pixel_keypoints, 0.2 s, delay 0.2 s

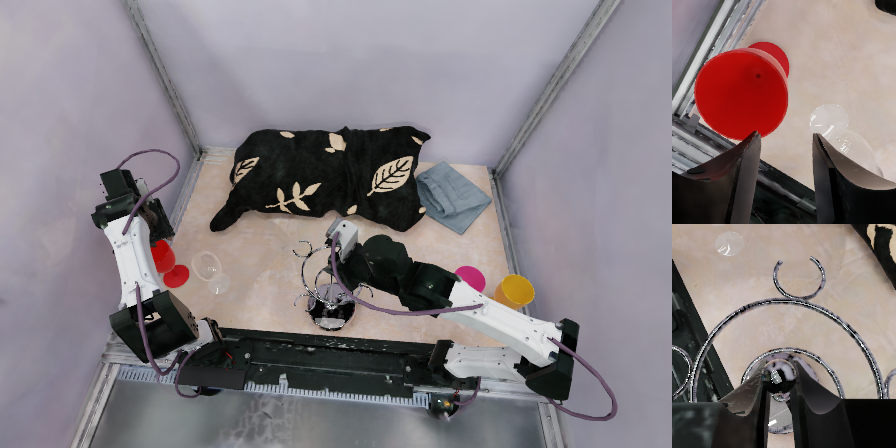R -15 95 780, -77 -19 60, 53 -70 47, 13. L -459 37 895, -25 11 96, 88 -40 27, 34. Camera 1000, 1 -54 -84

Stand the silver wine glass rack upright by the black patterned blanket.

R558559480513526484518518475 L313516500338514501314528499
